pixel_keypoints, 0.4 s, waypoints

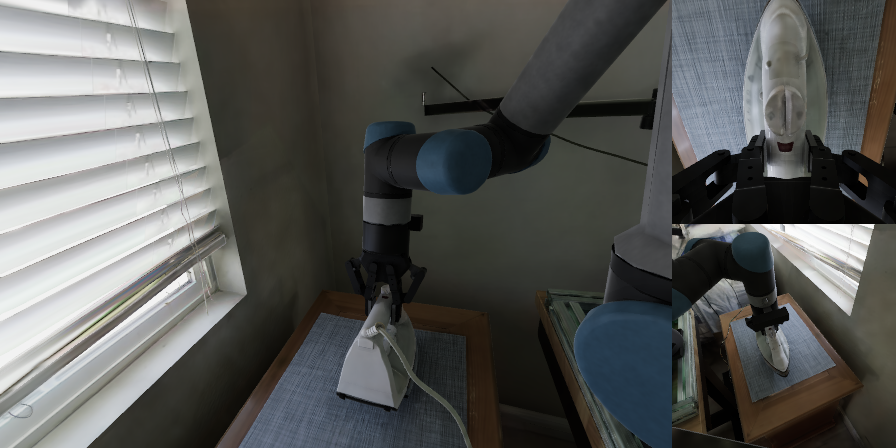R 79 146 550, -1 98 20, 91 9 -40, 30. Camera 500, -8 -92 -37

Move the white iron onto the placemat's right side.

R536534548530631533540633557
